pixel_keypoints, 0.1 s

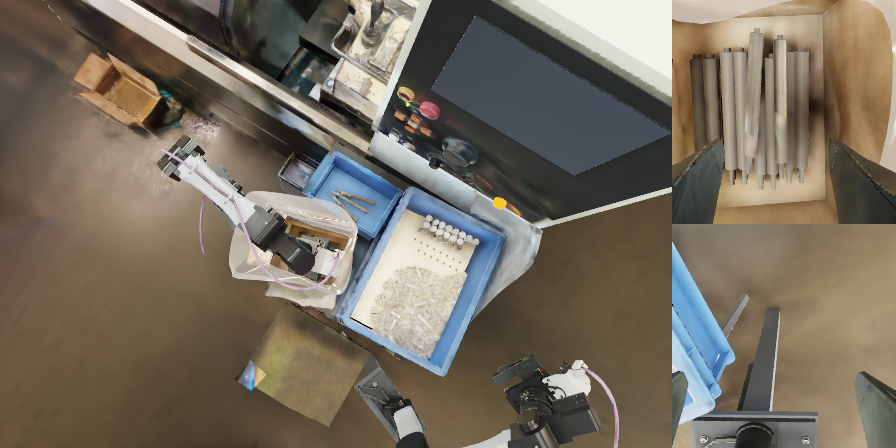R 416 366 952, 36 -17 92, 62 78 -9, 87. L -56 99 1123, 58 34 74, -33 93 -17, 54. Camera 1299, 0 -14 -99

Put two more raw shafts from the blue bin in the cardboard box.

R683784500 L451510475480553470490508469
